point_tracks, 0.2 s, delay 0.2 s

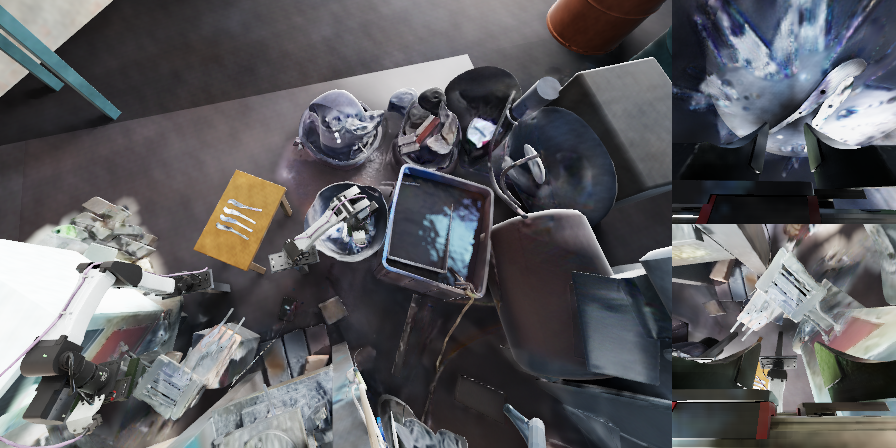R -604 439 796, 10 69 72, -97 22 -7, 87. L 106 5 1503, 0 41 91, -99 14 -6, 56. Camera 1477, 1 -27 -96
0: (95.9, 362.7, 0.709)
1: (145.2, 371.5, 0.799)
2: (107.2, 381.1, 0.792)
10: (356.9, 215.3, 1.394)
11: (348.7, 225.9, 1.501)
12: (362.3, 224.0, 1.505)

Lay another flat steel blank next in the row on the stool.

0: (96.0, 362.7, 0.709)
1: (145.3, 371.5, 0.799)
2: (107.2, 381.0, 0.792)
10: (356.8, 215.4, 1.398)
11: (348.5, 226.0, 1.505)
12: (362.2, 223.9, 1.510)
